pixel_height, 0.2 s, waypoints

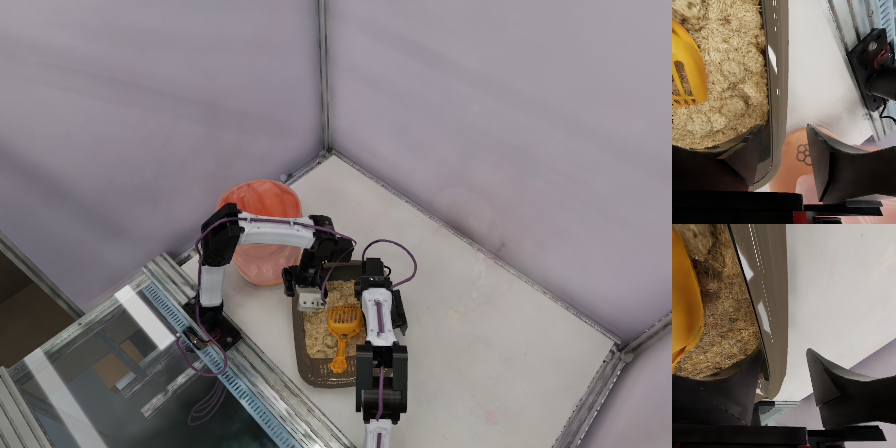R 147 1121 501, 32 94 15, 94 -33 11, 57. L -109 1098 607, -27 89 -36, -94 -32 -11, 57. Camera 1200, 0 79 61, 100 0 0

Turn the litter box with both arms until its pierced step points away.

R392333062501498496501 L297296083500498506501
